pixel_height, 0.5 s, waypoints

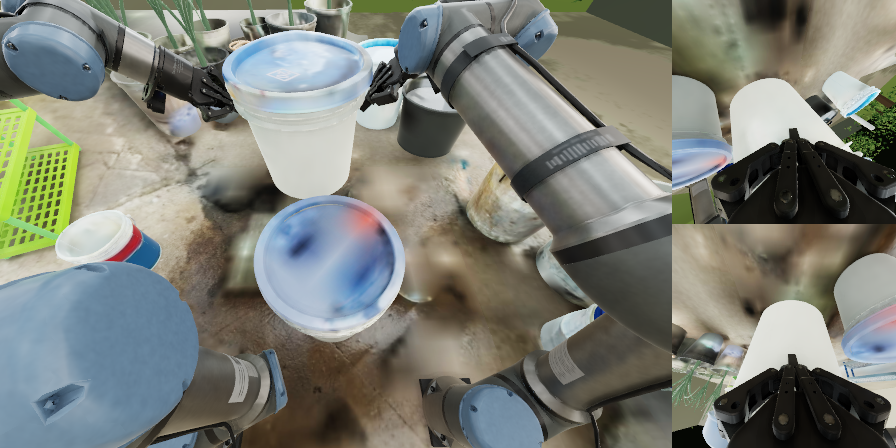R 68 279 546, -66 75 5, 5 11 -99, 0. L -228 285 534, 64 68 36, -5 -43 90, 0. Camera 767, 0 82 57, 100 0 0

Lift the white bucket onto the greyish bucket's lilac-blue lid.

R368073564500499501500 L230078559501501499499
